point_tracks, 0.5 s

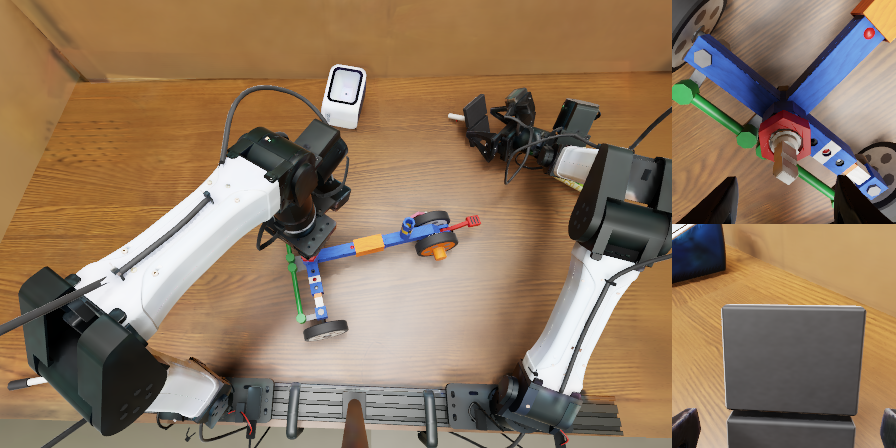R 333 -227 832, -66 -47 58, 70 -67 25, 88. L -53 30 629, 4 39 92, 79 55 -26, 44. Camera 748, -5 -38 -92
0: (535.0, 142.0, 0.761)
1: (468.7, 138.2, 0.818)
2: (497.4, 109.8, 0.845)
10: (294.6, 212.8, 0.519)
11: (319.4, 252.4, 0.621)
12: (290.6, 231.5, 0.638)

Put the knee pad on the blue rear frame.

0: (529.5, 139.3, 0.769)
1: (464.2, 135.8, 0.825)
2: (492.5, 108.4, 0.854)
10: (294.6, 212.9, 0.519)
11: (319.4, 252.6, 0.621)
12: (290.4, 231.6, 0.638)
